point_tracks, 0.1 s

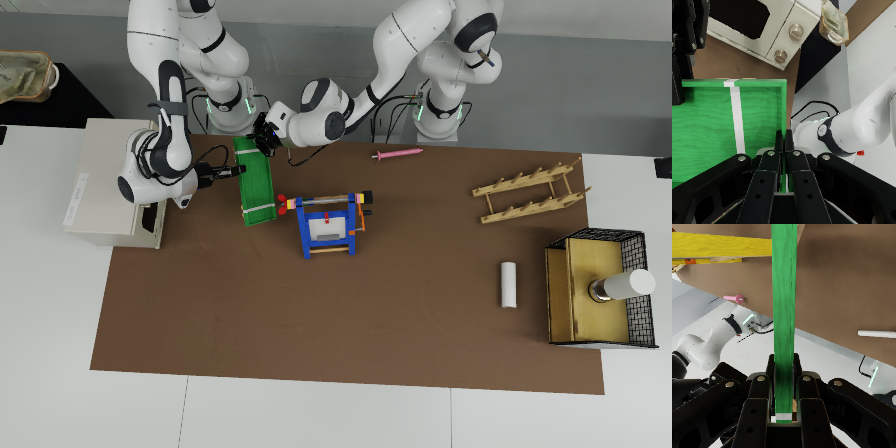R -282 -162 1329, 66 -22 72, -75 -6 66, 17. L -252 -260 1343, -75 -6 66, -10 -98 -20, 5. Camera 1449, 0 -27 -96
0: (204.9, 174.8, 1.243)
1: (244.0, 168.9, 1.317)
2: (236.4, 169.2, 1.342)
10: (278.0, 133.4, 1.263)
11: (250.8, 132.3, 1.340)
12: (251.9, 140.6, 1.345)

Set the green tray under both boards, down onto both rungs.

0: (204.9, 174.8, 1.243)
1: (242.6, 168.9, 1.322)
2: (237.8, 169.1, 1.337)
10: (278.0, 133.4, 1.263)
11: (251.0, 133.1, 1.341)
12: (251.9, 139.9, 1.345)
